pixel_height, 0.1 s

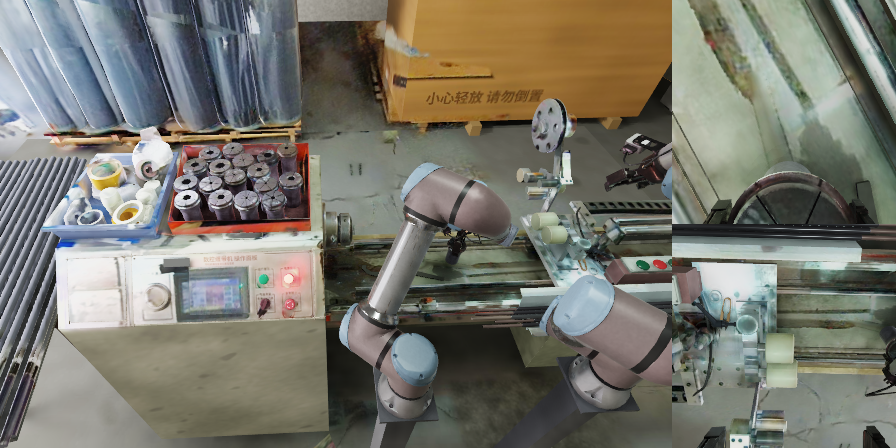R 800 705 838, -2 88 48, -100 1 -6, 87. L 483 1173 1016, 0 100 0, -45 0 -90, 76. Camera 1288, 0 71 70, 100 0 0

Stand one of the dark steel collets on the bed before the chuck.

L461255092499500500460
